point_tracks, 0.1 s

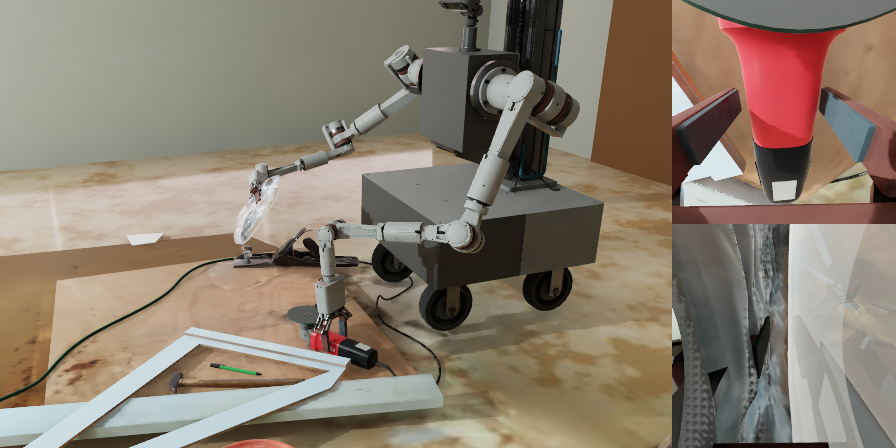R -237 -69 2016, 11 44 -89, 75 55 37, 22. L -2 331 1730, 8 96 28, 62 -27 74, 68. Camera 937, 0 -94 -34
0: (262.0, 188.1, 2.123)
1: (257.1, 198.9, 2.009)
2: (267.4, 206.2, 2.024)
10: (331.7, 304.0, 1.696)
11: (345.0, 337.7, 1.762)
12: (325.0, 350.8, 1.697)

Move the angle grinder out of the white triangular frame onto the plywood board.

0: (262.0, 188.1, 2.123)
1: (259.8, 200.8, 2.013)
2: (264.7, 204.4, 2.020)
10: (331.8, 303.9, 1.696)
11: (340.5, 340.6, 1.747)
12: (329.9, 347.5, 1.713)
